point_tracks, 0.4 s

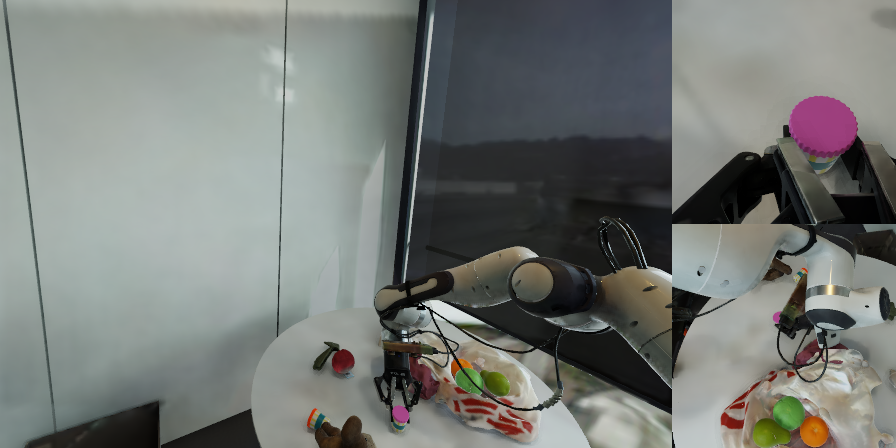R 171 523 723, -8 80 -59, -100 -8 2, 38. Camera 639, 7 -99 -14
0: (396.8, 367.9, 0.794)
1: (410.0, 418.8, 0.722)
2: (388.3, 416.6, 0.723)

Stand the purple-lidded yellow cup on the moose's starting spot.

0: (397.4, 367.7, 0.792)
1: (403.6, 418.0, 0.720)
2: (396.1, 417.3, 0.721)
